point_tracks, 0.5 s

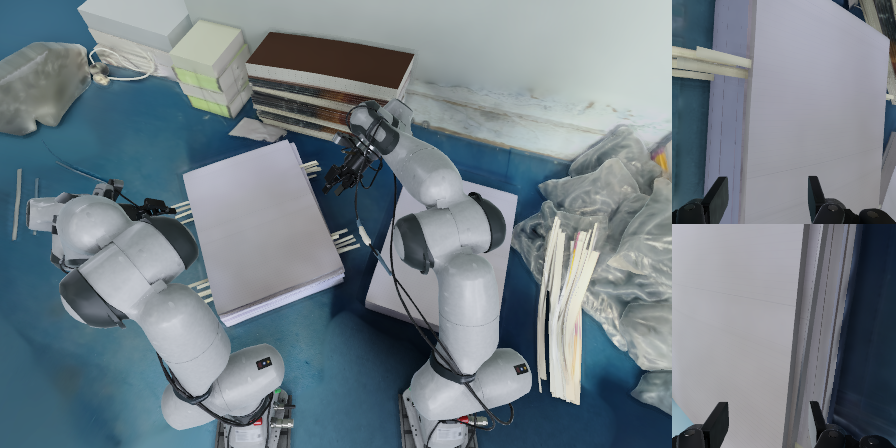R -15 -105 1248, -60 66 45, 63 4 77, 61. L -518 -20 1188, 61 1 79, 62 -62 -47, 61. Camera 1237, -1 -47 -88
0: (354.2, 164.8, 1.194)
1: (323.3, 190.4, 1.217)
2: (339.2, 193.1, 1.279)
10: (128.9, 216.8, 1.093)
11: (174.6, 209.4, 1.169)
12: (163.7, 225.8, 1.208)

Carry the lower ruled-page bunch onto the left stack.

0: (353.5, 164.8, 1.192)
1: (322.6, 190.4, 1.215)
2: (338.6, 192.9, 1.278)
10: (129.9, 217.0, 1.095)
11: (175.4, 209.7, 1.171)
12: (164.5, 226.0, 1.209)
